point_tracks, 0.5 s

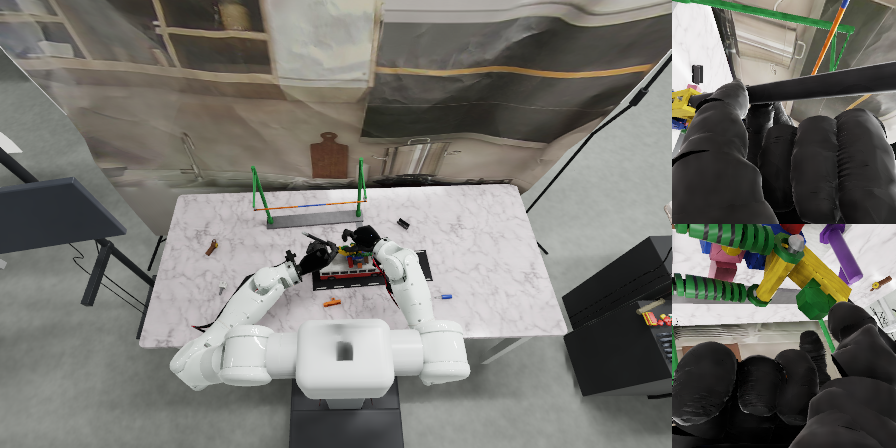R 34 74 1323, -80 42 44, 12 82 -56, 21, tips 4 -147 196, -6 -162 186, -12 -132 120, 20 -127 119, 24 -145 107. L -28 78 1295, 36 -31 88, 76 -45 -47, 8, tips -4 149 203, -1 158 187, -15 134 118, 3 130 110, 11 131 104. Camera 1382, -2 -52 -85
0: (373.1, 230.7, 1.270)
1: (344.6, 239.5, 1.334)
2: (346.1, 249.0, 1.311)
3: (0.004, -0.147, 0.196)
4: (-0.006, -0.162, 0.186)
5: (-0.012, -0.132, 0.120)
6: (0.020, -0.127, 0.119)
7: (0.024, -0.145, 0.107)
10: (314.4, 259.2, 1.189)
11: (331.1, 244.2, 1.288)
12: (325.3, 247.5, 1.301)
13: (-0.004, 0.149, 0.203)
14: (-0.001, 0.158, 0.187)
15: (-0.015, 0.134, 0.118)
16: (0.003, 0.130, 0.110)
17: (0.011, 0.131, 0.104)

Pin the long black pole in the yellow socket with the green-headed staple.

0: (373.4, 228.5, 1.258)
1: (344.5, 237.1, 1.323)
2: (346.2, 247.4, 1.299)
3: (0.005, -0.147, 0.196)
4: (-0.005, -0.162, 0.185)
10: (311.9, 261.0, 1.195)
11: (328.8, 245.8, 1.294)
12: (324.8, 248.3, 1.304)
14: (-0.002, 0.159, 0.188)
16: (0.003, 0.130, 0.109)
